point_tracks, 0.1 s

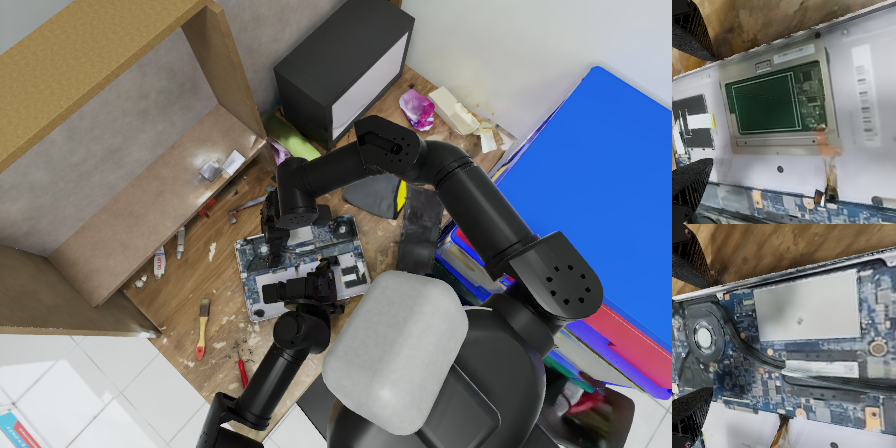R -198 74 1109, -33 49 81, 21 87 -44, 92. L 17 163 1083, 37 8 93, -13 -98 13, 92. Camera 1092, 0 -29 -96
0: (274.2, 230.1, 1.013)
1: (262.8, 232.8, 1.134)
2: (268.2, 268.9, 1.085)
10: (325.0, 286.5, 0.972)
11: (339.5, 263.0, 1.090)
12: (344.8, 304.1, 1.076)

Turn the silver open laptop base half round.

0: (274.2, 228.9, 1.013)
1: (264.4, 230.6, 1.137)
2: (266.7, 267.0, 1.087)
10: (326.0, 284.8, 0.970)
11: (341.4, 261.5, 1.088)
12: (344.3, 302.5, 1.075)
